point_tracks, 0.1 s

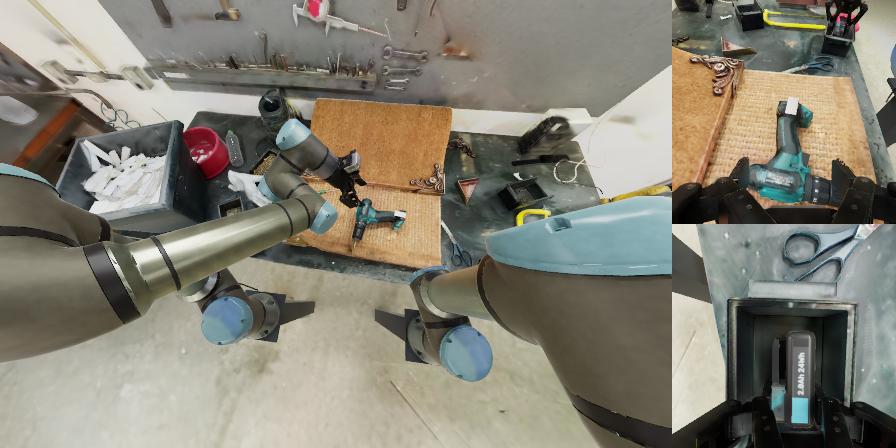R 618 183 660, 4 38 92, 35 -87 34, 38. L 92 -100 646, 66 35 67, -10 92 -39, 80. Camera 765, -5 -38 -92
0: (545.6, 271.1, 0.549)
1: (511.5, 284.2, 0.650)
2: (512.1, 268.2, 0.670)
10: (340.5, 176.8, 0.566)
11: (362.2, 207.8, 0.626)
12: (363.4, 182.9, 0.665)

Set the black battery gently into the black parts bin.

0: (545.7, 271.1, 0.549)
1: (511.6, 286.1, 0.648)
2: (512.4, 266.4, 0.672)
10: (340.5, 176.8, 0.566)
11: (362.2, 207.8, 0.626)
12: (363.4, 183.0, 0.665)
